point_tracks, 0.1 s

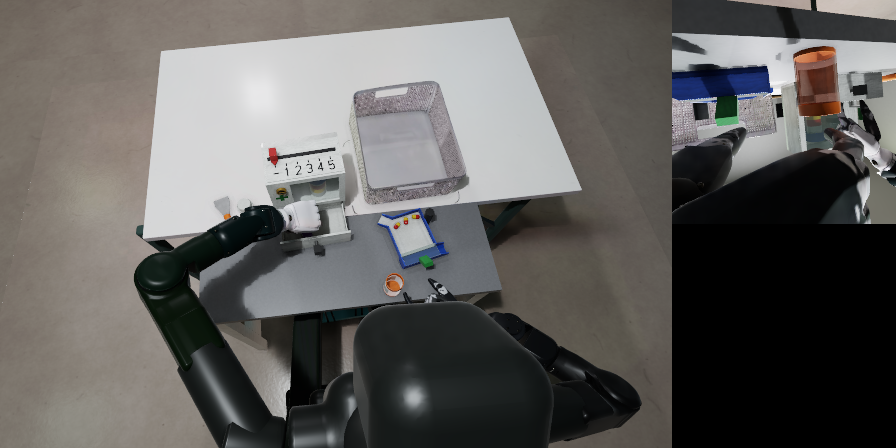R 211 163 977, -48 -61 63, -87 40 -27, 68, tips -15 67 175, -16 150 184, -23 96 122, -42 99 120, -60 102 115. L -86 12 1058, -14 22 96, 94 -28 20, 47, tips -4 90 170, -6 153 180, 4 105 117, 24 109 118, 42 111 116. Camera 1043, -2 -40 -91
0: (450.6, 324.4, 0.901)
1: (433.0, 280.2, 0.989)
2: (404.8, 295.8, 0.965)
3: (-0.015, 0.067, 0.175)
4: (-0.016, 0.150, 0.184)
5: (-0.023, 0.096, 0.122)
6: (-0.042, 0.099, 0.120)
7: (-0.060, 0.102, 0.115)
10: (308.2, 217.8, 0.943)
11: (316.5, 224.8, 1.065)
12: (293.2, 231.6, 1.051)
13: (-0.004, 0.090, 0.170)
14: (-0.006, 0.153, 0.180)
15: (0.004, 0.105, 0.117)
16: (0.024, 0.109, 0.118)
17: (0.042, 0.111, 0.116)

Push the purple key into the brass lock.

0: (452.5, 315.1, 0.888)
1: (438.3, 273.9, 0.984)
2: (410.7, 284.1, 0.964)
3: (-0.015, 0.068, 0.175)
4: (-0.016, 0.147, 0.184)
10: (310.2, 218.8, 0.963)
11: (317.5, 225.5, 1.086)
12: (295.4, 231.7, 1.072)
